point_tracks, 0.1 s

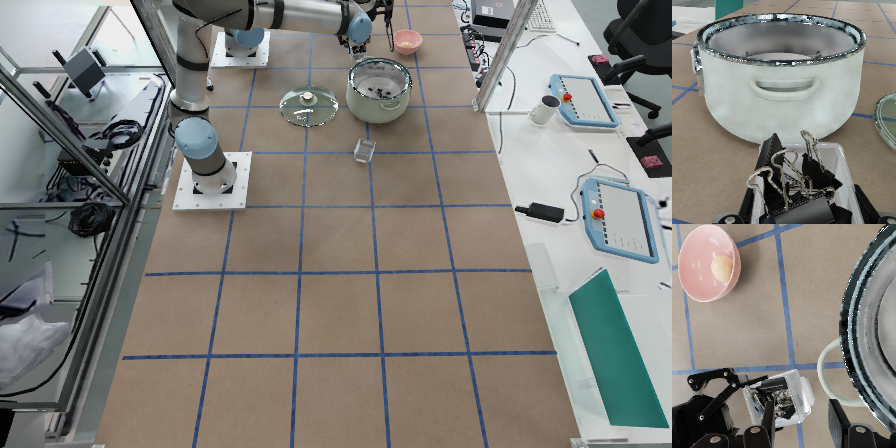R 121 -710 1300, 15 7 99, -10 99 -6, 40. L 90 -737 1462, 22 98 -2, -97 21 -12, 64. Camera 1015, 0 -48 -88
0: (366.0, 13.8, 1.181)
1: (368.7, 27.7, 1.302)
2: (367.3, 43.0, 1.298)
10: (351.0, 22.8, 1.465)
11: (347.5, 51.6, 1.457)
12: (366.7, 48.5, 1.467)

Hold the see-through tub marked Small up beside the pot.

0: (366.7, 21.8, 1.173)
1: (368.4, 30.7, 1.291)
2: (371.4, 46.7, 1.291)
10: (351.4, 28.0, 1.487)
11: (351.9, 55.7, 1.482)
12: (361.9, 54.2, 1.487)
